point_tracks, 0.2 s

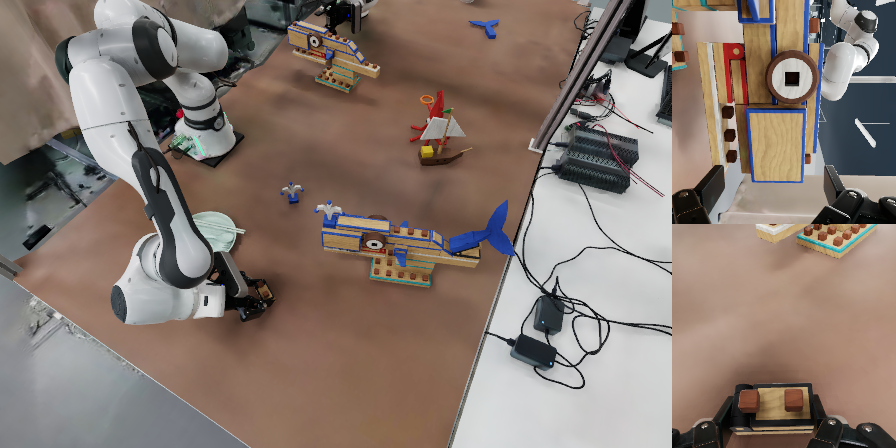R -187 178 954, 62 9 78, 53 69 -50, 64. L -75 -791 1472, -68 61 -41, -1 -56 -83, 84. Camera 901, -1 -57 -82
0: (224.5, 295.5, 0.860)
1: (257.1, 280.3, 0.975)
2: (271.2, 305.5, 0.933)
10: (337.5, 14.8, 1.521)
11: (316.5, 12.7, 1.429)
12: (317.8, 38.8, 1.514)

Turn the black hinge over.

0: (224.7, 295.7, 0.860)
1: (259.9, 285.2, 0.967)
2: (268.3, 300.2, 0.942)
10: (337.5, 14.8, 1.521)
11: (316.5, 12.7, 1.429)
12: (317.8, 38.9, 1.515)
